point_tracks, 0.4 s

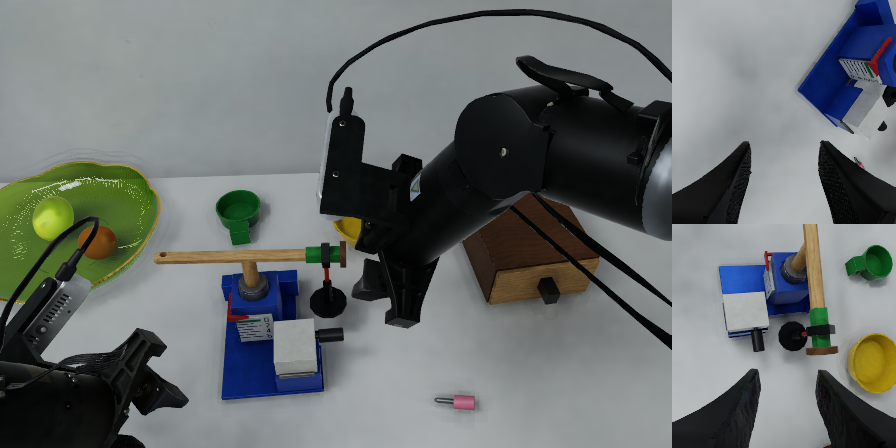R 27 38 507, -38 41 83, 9 -88 47, 40. L -154 165 470, 37 35 86, 58 -81 8, 47. Camera 540, -3 -69 -72
0: (435.4, 209.4, 0.407)
1: (363.8, 297.2, 0.493)
2: (368.1, 236.8, 0.521)
10: (34.3, 411.5, 0.367)
11: (176.9, 386.6, 0.473)
12: (129.0, 452.8, 0.468)

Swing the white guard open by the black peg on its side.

0: (342.5, 340.4, 0.405)
1: (338.1, 364.9, 0.519)
2: (334.1, 303.9, 0.528)
10: (34.4, 411.2, 0.367)
11: (177.4, 386.1, 0.473)
12: (128.6, 453.3, 0.468)
